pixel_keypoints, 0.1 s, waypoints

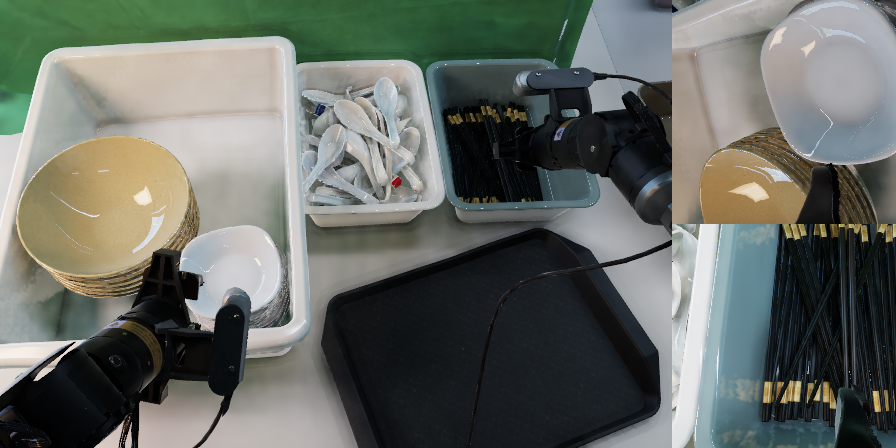R 266 -103 767, -5 -8 100, 100 -8 5, 32. L -153 85 590, 12 -15 98, -14 98 16, 44. Camera 778, 0 -52 -86

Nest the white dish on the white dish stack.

R733379500672390500713386500 L298685478350671483357577483
